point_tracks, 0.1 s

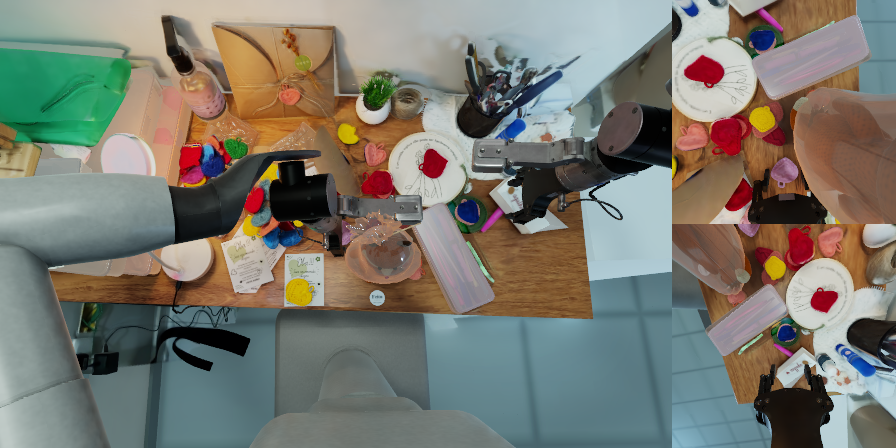R 311 -44 666, -13 20 97, 15 -96 22, 54. L 8 16 757, 21 21 95, 2 98 -22, 58. Camera 756, -1 -22 -98
0: (565.2, 176.1, 0.549)
1: (514.9, 218.9, 0.658)
2: (517.0, 178.5, 0.674)
10: (325.4, 218.5, 0.642)
11: (340.5, 252.0, 0.748)
12: (339.7, 212.8, 0.765)

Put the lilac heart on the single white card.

0: (565.1, 176.2, 0.549)
1: (514.9, 218.9, 0.658)
2: (517.0, 178.5, 0.674)
10: (325.7, 219.0, 0.645)
11: (340.7, 252.3, 0.751)
12: (339.9, 213.1, 0.768)
